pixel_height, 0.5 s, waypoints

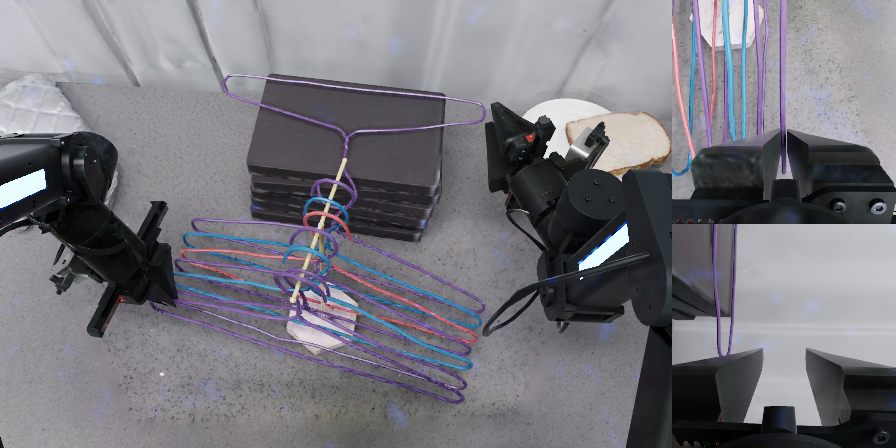R 202 657 531, -36 2 93, -1 -100 2, 34. L -185 753 336, 40 91 -14, -30 -1 -95, 5. Camera 872, 1 86 51, 100 -1 0

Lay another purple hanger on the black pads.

R495128212491500502482 L157298128505502498495
